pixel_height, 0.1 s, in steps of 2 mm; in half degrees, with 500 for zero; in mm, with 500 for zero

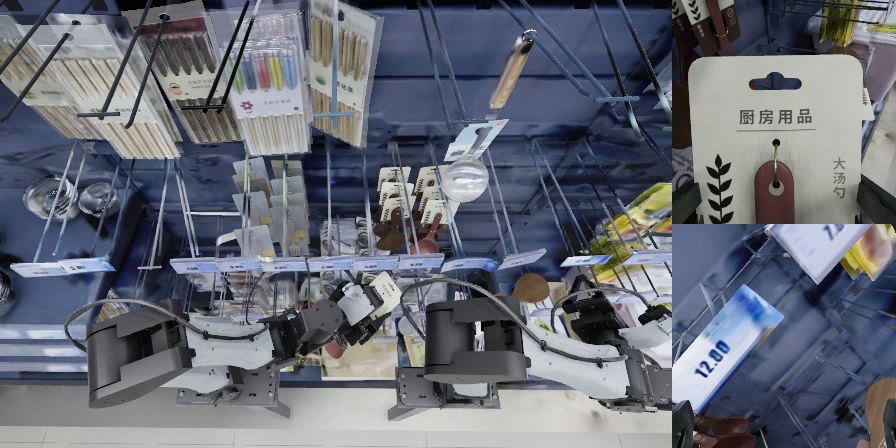R 463 675 229, 26 26 93, 69 63 -37, 94. L 75 778 255, 78 37 51, 54 4 -84, 70. Camera 1707, -1 87 49, 100 1 0

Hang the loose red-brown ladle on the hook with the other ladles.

R590304501497499512501 L385291472511489497495
